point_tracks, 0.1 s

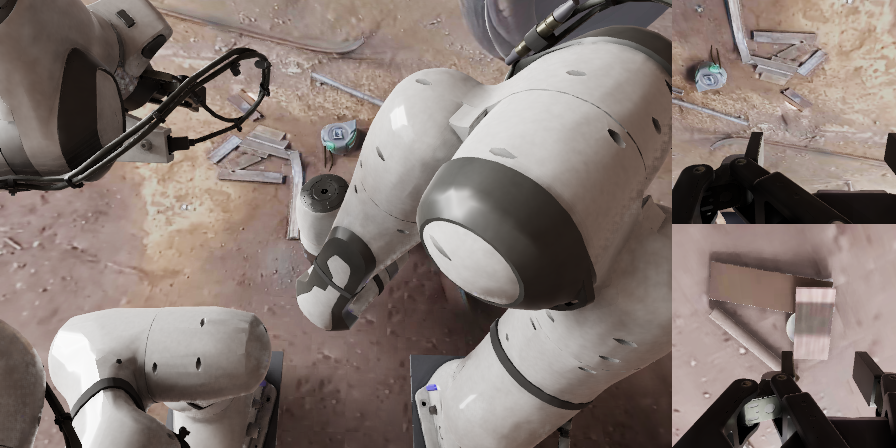R -10 113 955, 2 46 89, -47 79 -40, 50. L -247 -173 684, 4 -2 100, -100 -5 4, 89. Camera 969, -2 -46 -89
0: (329.3, 256.4, 0.848)
1: (339.0, 265.9, 0.968)
2: (322.7, 294.6, 0.941)
10: (124.4, 80.8, 0.564)
11: (128.3, 103.3, 0.686)
12: (202.2, 106.1, 0.682)

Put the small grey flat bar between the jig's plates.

0: (330.3, 256.2, 0.848)
1: (339.9, 265.6, 0.969)
2: (323.5, 294.4, 0.941)
